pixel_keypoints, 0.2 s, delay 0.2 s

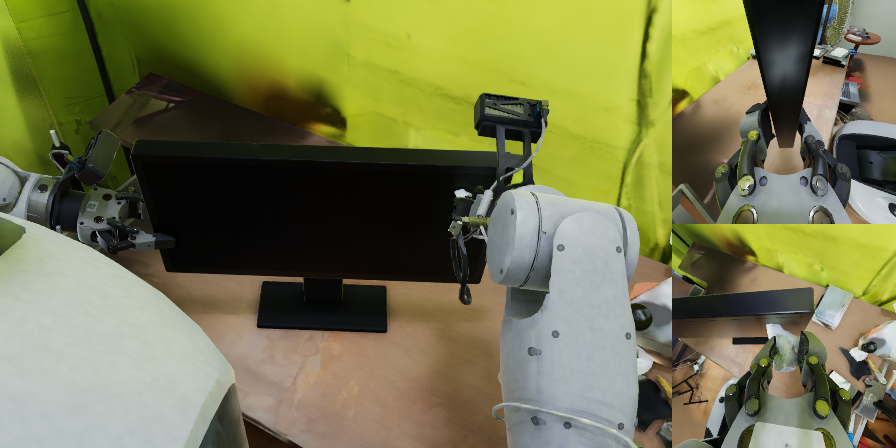R 174 -21 767, -2 -16 99, 99 11 4, 30. L -224 7 894, 98 17 11, -6 76 -64, 31. Camera 863, 0 -66 -76

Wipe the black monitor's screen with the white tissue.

R662575478616540482654547481 L245485500331527502340489498
